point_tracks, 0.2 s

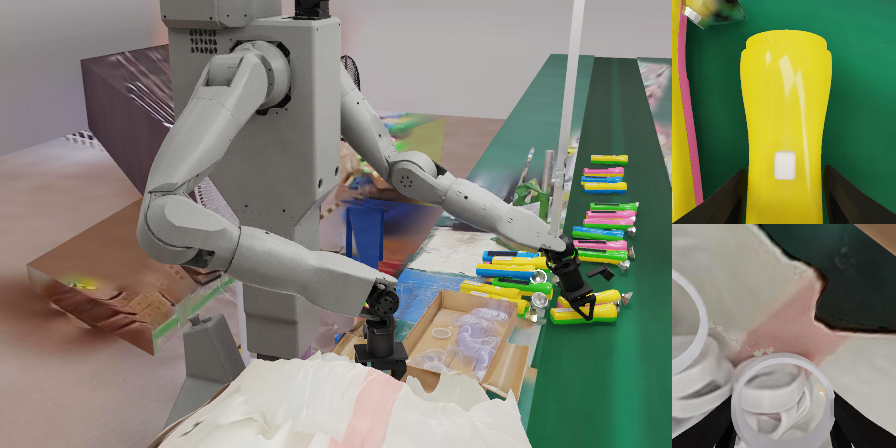R 92 345 1491, 0 94 34, 99 -4 11, 53. L 669 238 1913, 44 83 33, 4 35 -93, 47. Base. Head 0 60. Camera 892, 0 -94 -34
0: (381.1, 337.5, 1.450)
1: (362.5, 389.4, 1.486)
2: (396.8, 387.1, 1.495)
10: (569.9, 276.5, 1.873)
11: (589.3, 318.5, 1.882)
12: (580.2, 306.8, 1.944)
base: (0.000, 0.000, 0.000)
head: (0.000, 1.044)

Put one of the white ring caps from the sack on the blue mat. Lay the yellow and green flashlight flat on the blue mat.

0: (381.4, 326.1, 1.448)
1: (364.1, 378.0, 1.486)
2: (395.6, 376.0, 1.493)
10: (570.0, 275.4, 1.872)
11: (588.4, 317.1, 1.883)
12: (580.1, 306.6, 1.940)
